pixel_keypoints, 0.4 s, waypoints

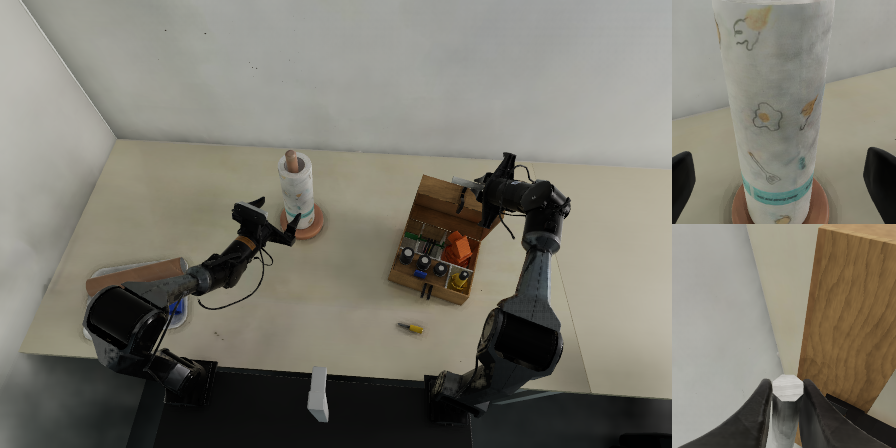R 331 -85 895, -19 -22 96, -29 94 16, 16. L -143 -34 961, 43 -61 67, 89 40 -21, 99. Camera 1021, 1 -48 -88

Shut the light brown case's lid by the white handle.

R654556473625526479622538475 L415525500465495499422465501
